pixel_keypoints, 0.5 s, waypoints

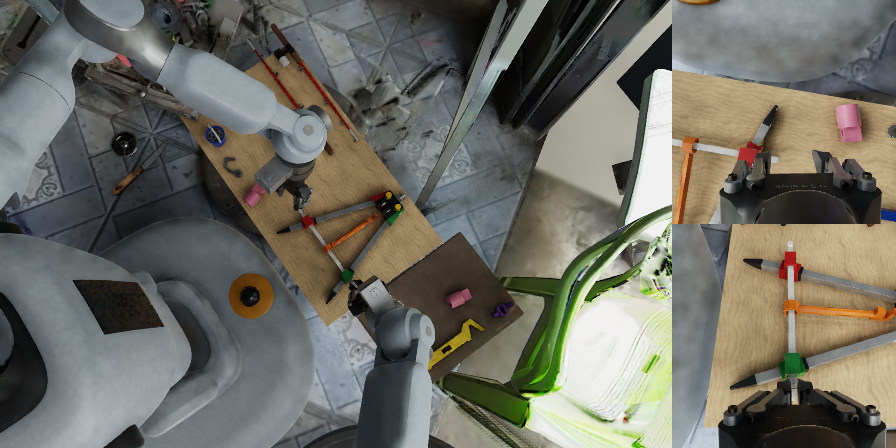R 38 135 1227, -29 -19 94, 81 -57 13, 7. L -107 -51 1227, -15 35 93, -72 -68 14, 46. Camera 1424, 0 -21 -98

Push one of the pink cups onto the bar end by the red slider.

R535615500513593500521585500 L418411530405435525428463525
